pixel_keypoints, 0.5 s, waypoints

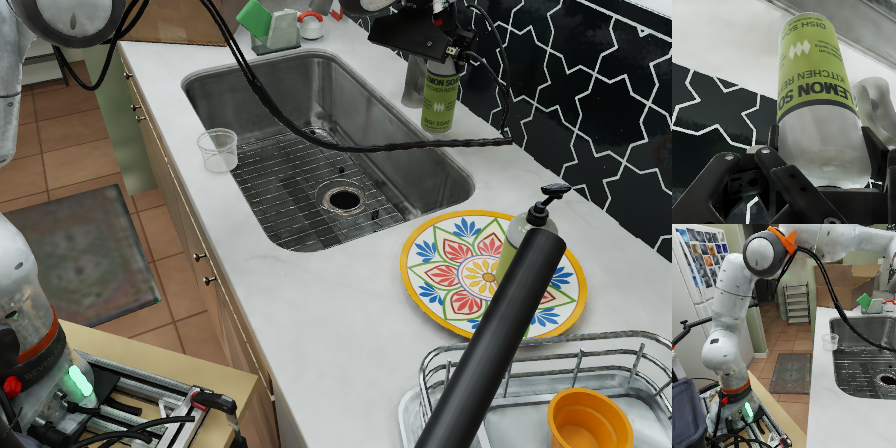R 197 -298 997, 31 36 88, -80 -40 45, 61. Camera 884, 0 -74 -67

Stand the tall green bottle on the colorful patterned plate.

R594210382626307372614290369
